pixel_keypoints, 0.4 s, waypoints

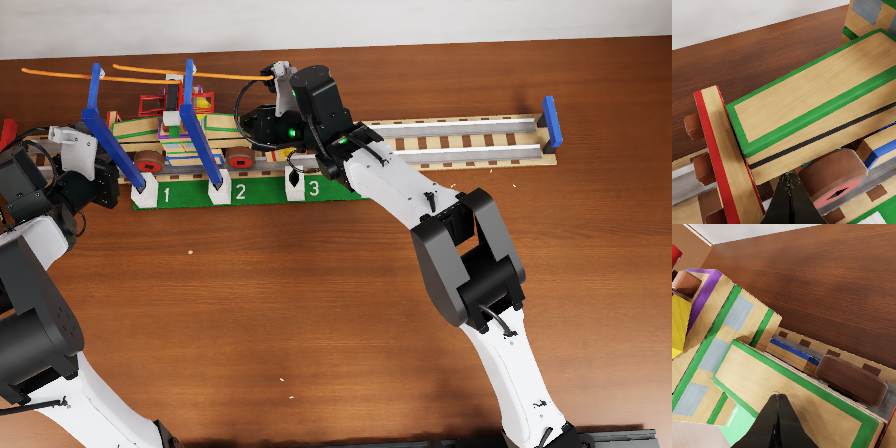R -148 -168 918, -80 -21 56, 60 -23 77, 0. L -365 -115 929, 32 -60 74, 93 34 -14, 0. Camera 899, 0 -37 -93

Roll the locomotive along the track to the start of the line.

R466361500 L216464499264402502252399501
